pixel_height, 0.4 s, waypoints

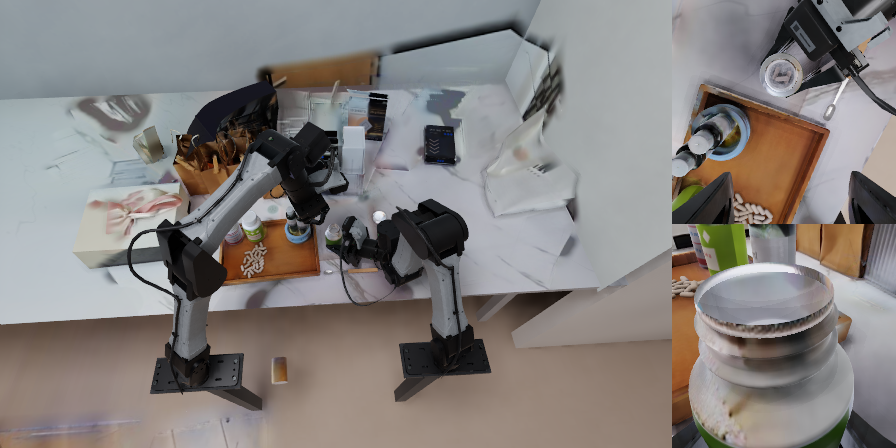R -9 890 511, -89 24 39, 41 2 91, 48. L -56 701 483, 23 97 11, 47 -1 -88, 59. Camera 923, 0 84 54, 100 0 0

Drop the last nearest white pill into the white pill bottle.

R334241030499498500490 L314211224501500500501
